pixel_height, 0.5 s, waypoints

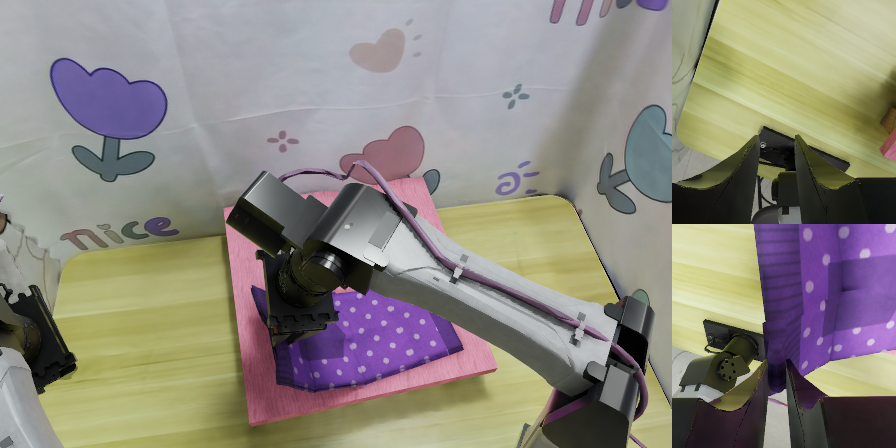R -68 611 239, -36 92 12, 92 34 21, 12. L -321 579 177, -27 92 30, 83 5 56, 26. Camera 834, 0 84 55, 100 0 0

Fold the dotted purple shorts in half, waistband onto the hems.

R375285282500496521488 L050375256500500500499
